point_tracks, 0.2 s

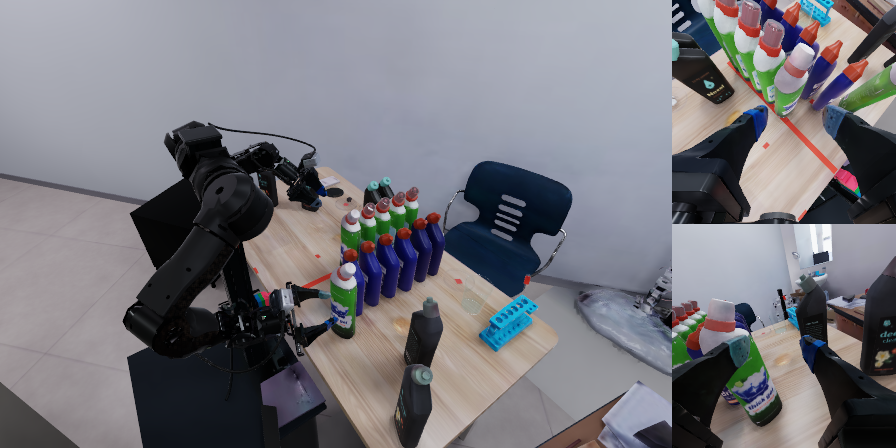R -9 180 714, 97 -21 12, 23 75 -62, 51. L -40 -70 939, 77 60 20, -20 54 -82, 55. Camera 784, 0 -80 -60
0: (276.8, 320.6, 0.701)
1: (328.2, 292.9, 0.736)
2: (335.6, 322.6, 0.693)
10: (288.2, 172.7, 0.915)
11: (318.8, 205.9, 0.908)
12: (325.0, 193.3, 0.970)

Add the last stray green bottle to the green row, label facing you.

0: (280.3, 331.7, 0.687)
1: (332.0, 302.7, 0.727)
2: (340.5, 332.8, 0.680)
10: (291.3, 174.2, 0.901)
11: (320.4, 209.6, 0.892)
12: (328.0, 196.7, 0.954)
